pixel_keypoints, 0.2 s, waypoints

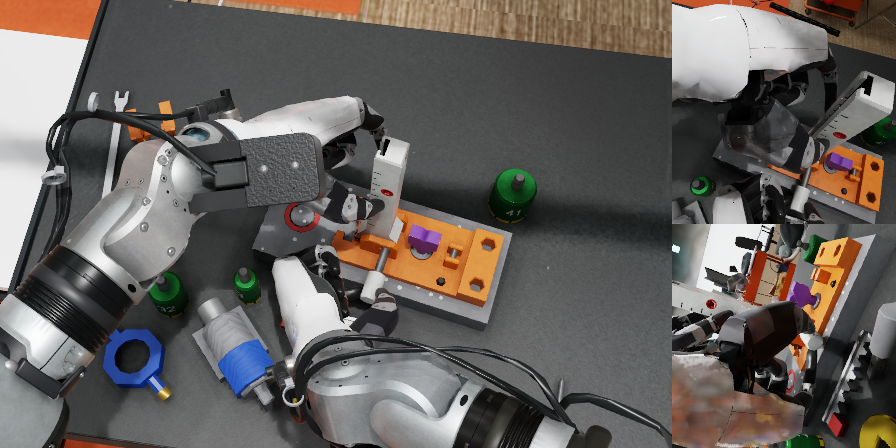R 31 62 755, 57 -28 77, -81 -5 59, 16, tips 11 87 182, 0 119 180, -11 82 116, -28 85 117, -46 87 119. L 41 -29 705, 66 49 56, -30 86 -40, 21, tips 6 -83 183, -4 -122 179, -16 -84 118, -33 -83 117, -51 -87 118. Camera 765, 0 -41 -91

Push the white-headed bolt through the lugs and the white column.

R457661505547589510528585498t500500500i500500500 L450327499544464506551434494t500501500i500500500m500500500
